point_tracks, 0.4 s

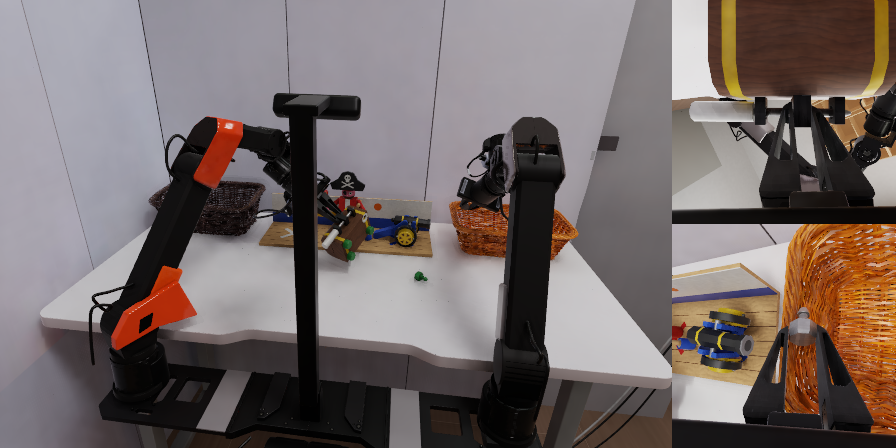R 335 -47 1086, -16 31 94, 92 39 3, 19. L 3 -17 987, 77 64 4, 54 -69 49, 12. Camera 520, 1 -91 -41
0: (489.8, 187.6, 0.974)
1: (459.5, 202.6, 1.086)
2: (473.4, 208.6, 1.087)
10: (297.7, 183.8, 0.982)
11: (341.1, 212.1, 0.995)
12: (333.8, 221.4, 0.980)

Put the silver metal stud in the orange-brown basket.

0: (499.5, 186.8, 1.009)
1: (480.2, 207.9, 1.120)
2: (487.7, 210.1, 1.117)
10: (297.7, 183.8, 0.982)
11: (339.8, 213.8, 0.992)
12: (335.2, 219.6, 0.982)
